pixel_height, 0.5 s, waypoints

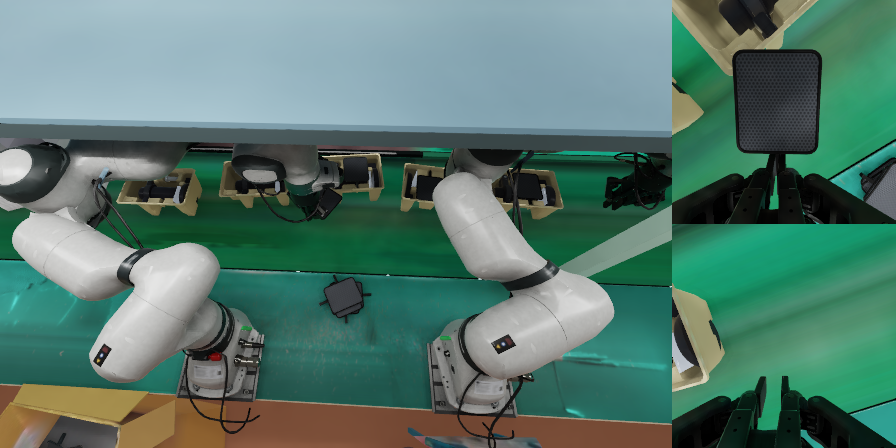R 760 761 450, 0 100 0, 92 0 -39, 20. L -94 787 439, 0 100 2, 79 1 -61, 6. Camera 919, -2 89 46, 100 2 0

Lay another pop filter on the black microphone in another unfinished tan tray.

R612204158500500500501 L301209140498437497494
